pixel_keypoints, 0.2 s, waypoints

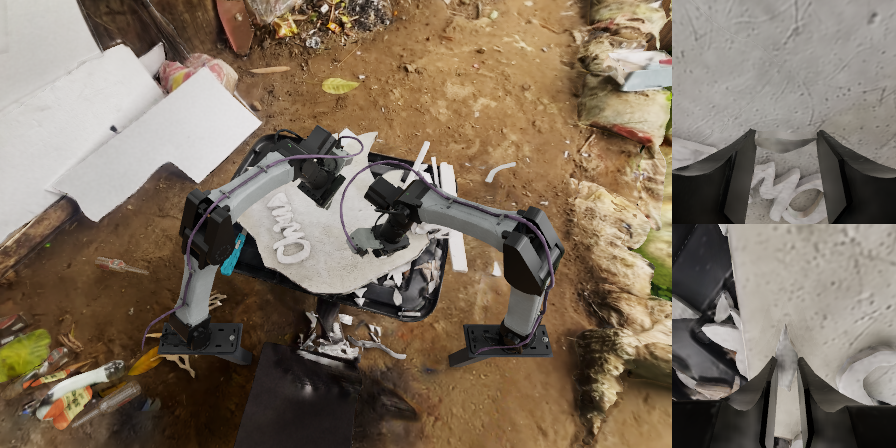R 138 74 949, -29 61 74, -45 -77 45, 15. L -41 -68 1003, 33 23 92, 70 59 -40, 49. Camera 961, -2 -46 -89

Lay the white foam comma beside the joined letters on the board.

R569503523552547524548538516 L466458540485487543473474532
